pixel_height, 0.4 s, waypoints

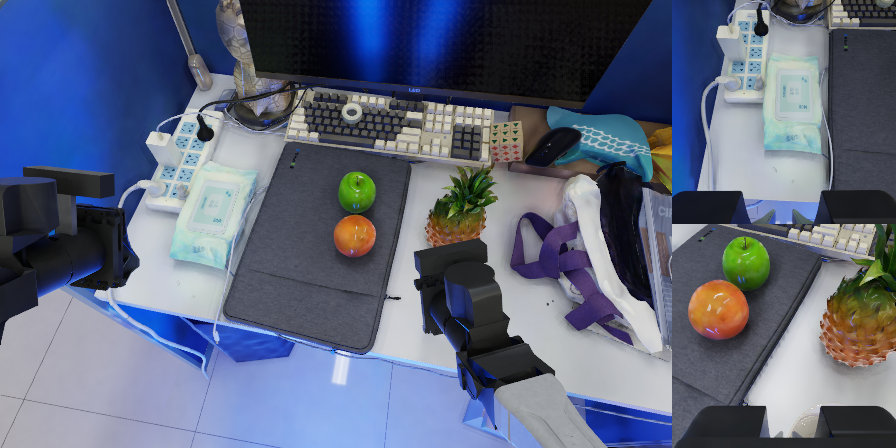R 137 687 230, -17 65 74, 98 0 21, 6. L -308 556 243, 10 76 64, 99 -1 -15, 14. Camera 763, -2 88 48, 100 2 0

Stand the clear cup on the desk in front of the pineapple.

R431302074499500500494 L129264206499500500499
